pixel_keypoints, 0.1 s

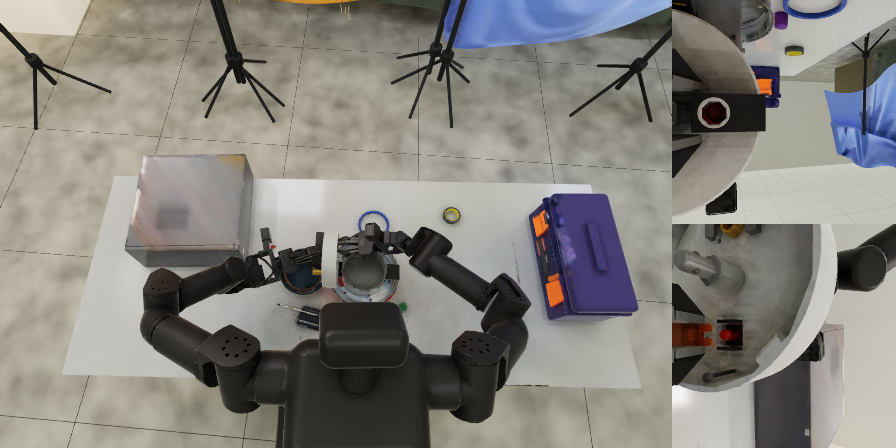R 10 74 1286, -92 9 37, 6 -93 37, 18. L -56 90 1264, 96 -28 9, -2 -38 -92, 34. Camera 1404, 0 -38 -92

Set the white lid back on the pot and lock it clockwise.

R537530502501539504501530499 L446558500482541513483544488
